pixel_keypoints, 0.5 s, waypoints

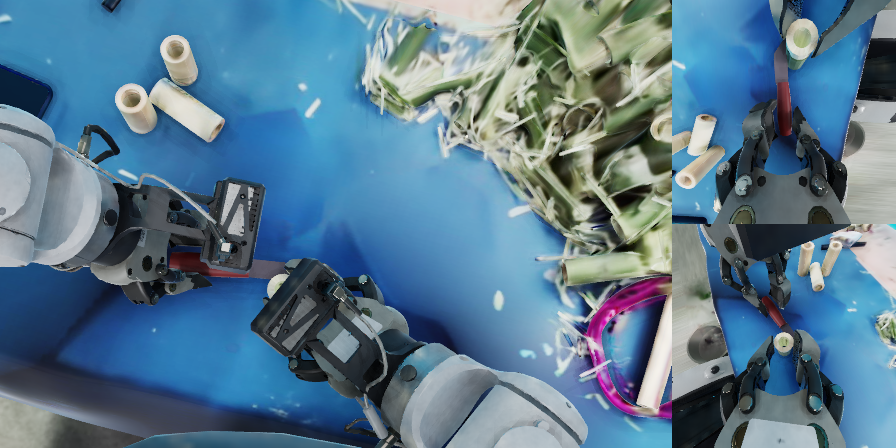R -43 56 940, -69 -44 57, 62 -77 16, 26. L -119 34 970, 49 24 84, -15 97 -19, 20. Camera 995, 0 -21 -98

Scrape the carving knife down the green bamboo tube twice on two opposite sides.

R550714504444620508458593503 L277525517364589517368556514
